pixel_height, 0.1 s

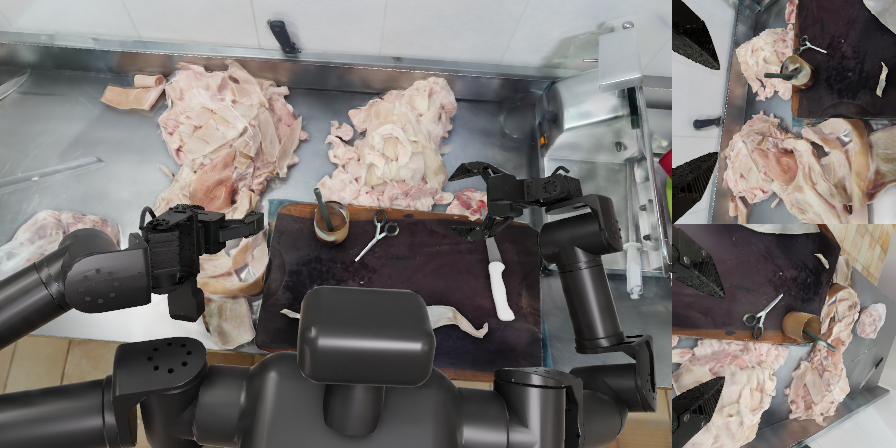R 236 1078 456, -71 68 17, -1 -26 97, 95. L -176 922 383, 23 77 60, -97 16 17, 95. Camera 1250, 1 93 36, 100 -1 0

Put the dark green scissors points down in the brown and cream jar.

R447207158499492488500 L234208328500500500499
